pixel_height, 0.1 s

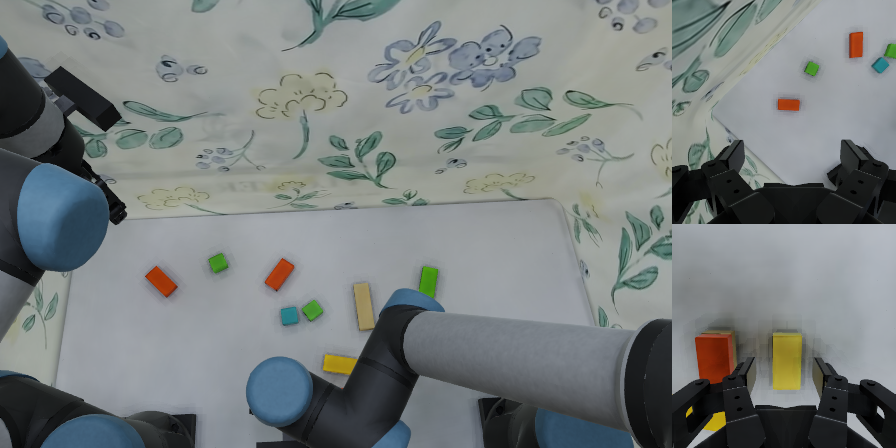R -76 892 56, 0 100 0, -100 0 -5, 50. L -334 612 304, 1 100 -3, 79 -3 -62, 85. Camera 931, -2 92 40, 100 2 0

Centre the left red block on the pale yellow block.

R298407044500500500499 L096198319
